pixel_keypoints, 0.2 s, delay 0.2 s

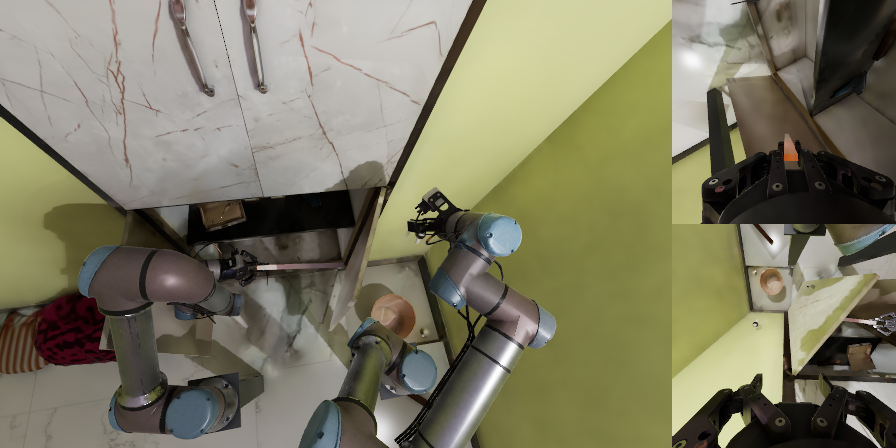R 250 -10 886, -16 -11 98, -98 13 -14, 87. L -280 165 1234, 78 3 62, 8 -100 -5, 20. Camera 1399, 9 -39 -92

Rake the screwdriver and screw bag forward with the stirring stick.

R612502500609491501571498499 L399554522429549521429556519
